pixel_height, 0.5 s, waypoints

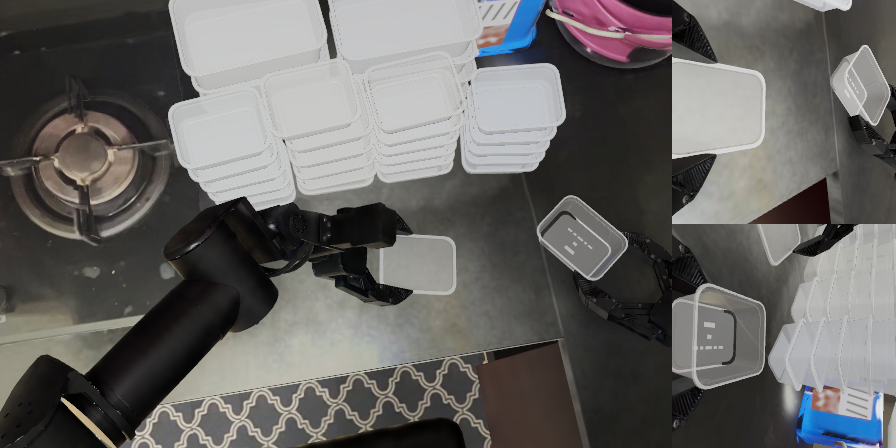R 368 1009 211, -67 35 66, 70 0 71, 75. L 101 1011 199, 71 71 -2, -3 -1 -100, 80. Camera 1023, 0 97 25, 100 0 0

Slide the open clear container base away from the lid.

R590254011500499500460 L406265008501500499459
